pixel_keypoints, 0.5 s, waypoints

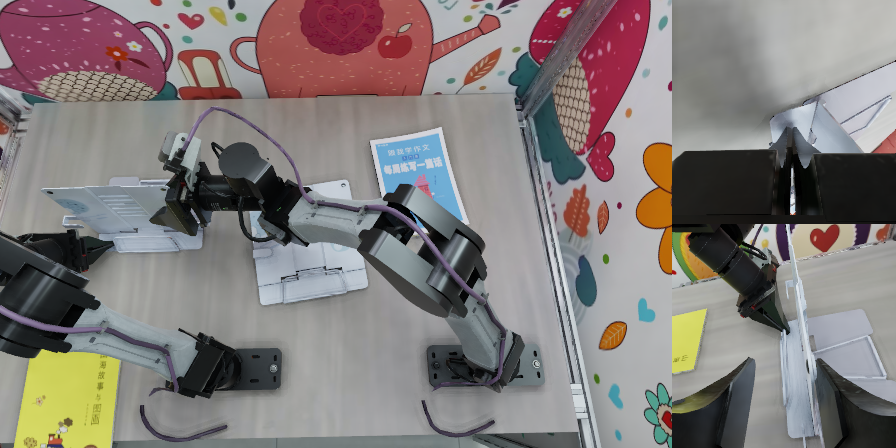R -291 -31 705, -100 -1 8, 5 -85 52, 48. L -457 41 835, 12 -14 98, -4 -99 -13, 0. Camera 810, -1 -35 -94

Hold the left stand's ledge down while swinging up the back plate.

R404461531334472540335457502 L226551505272527505273542505
